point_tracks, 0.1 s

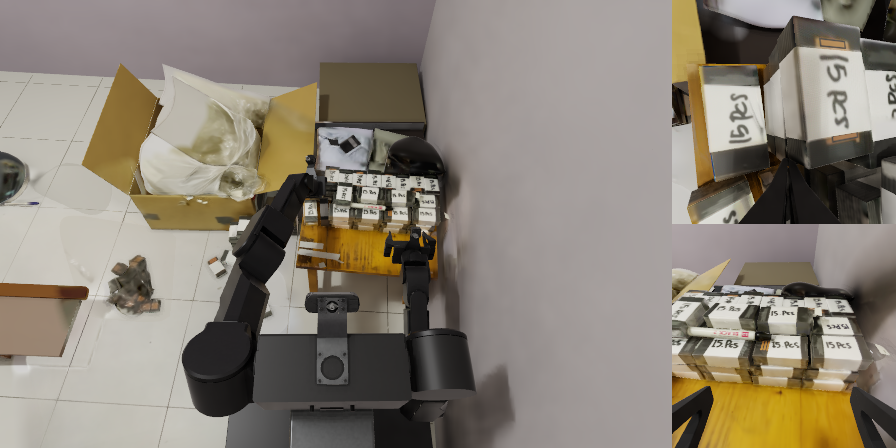R 213 33 1229, -1 -65 76, 100 1 2, 99. L -48 -117 1429, 39 7 92, 92 -4 -39, 1. Camera 1247, 2 -50 -86
0: (412.6, 263.7, 1.137)
1: (387.1, 234.8, 1.228)
2: (426.3, 235.3, 1.230)
10: (306.5, 185.2, 1.319)
11: (324.9, 190.4, 1.425)
12: (319.6, 190.8, 1.433)

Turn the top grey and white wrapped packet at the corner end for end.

10: (306.1, 190.2, 1.326)
11: (324.0, 197.0, 1.432)
12: (318.8, 197.4, 1.439)
